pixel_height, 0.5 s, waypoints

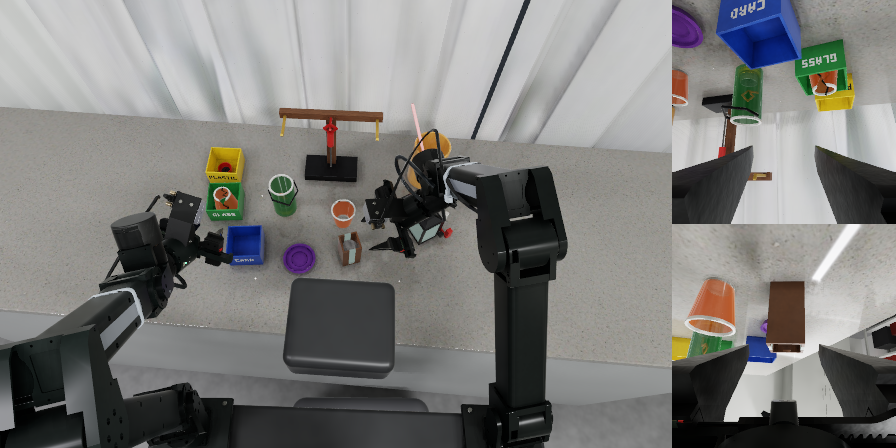R 76 823 391, -70 71 -13, 21 3 -98, 66. L -241 736 357, 24 64 73, -95 0 31, 47. Camera 920, 0 89 45, 100 0 0

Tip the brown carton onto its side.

R368237087495494498499 L208230184500500500501
